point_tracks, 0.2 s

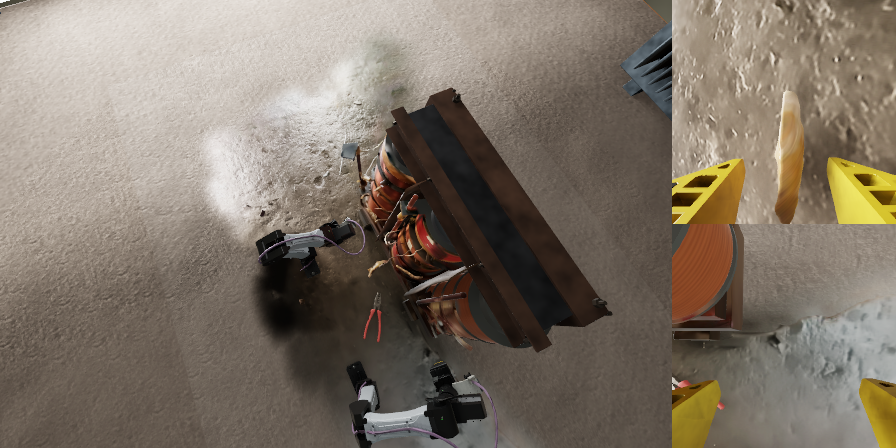R 388 537 981, 42 6 91, 44 86 -26, 94. L 11 28 1419, 16 -22 96, 61 79 8, 55. Camera 1395, 1 -29 -96
0: (448.0, 399.8, 0.873)
1: (441.6, 365.7, 0.996)
2: (459.7, 399.5, 0.966)
10: (334.3, 235.9, 1.303)
11: (342.9, 235.7, 1.422)
12: (333.7, 223.6, 1.416)

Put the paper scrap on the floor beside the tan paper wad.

10: (332.7, 236.3, 1.297)
11: (342.3, 235.0, 1.415)
12: (332.1, 223.4, 1.409)
